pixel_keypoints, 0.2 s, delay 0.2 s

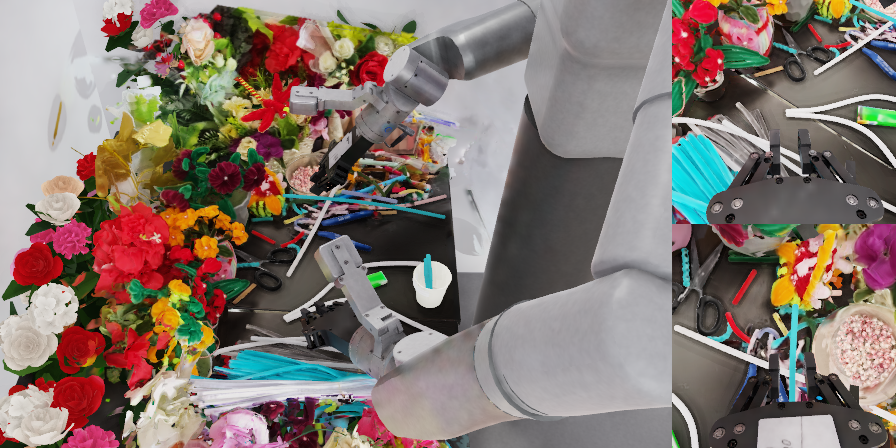R -29 -70 1209, -59 56 58, 0 -71 70, 20. L -28 120 978, -49 -17 85, 83 -40 40, 15. Camera 903, 1 -70 -72

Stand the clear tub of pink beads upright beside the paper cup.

R527360504484442505486415507 L533683482494633483474648485
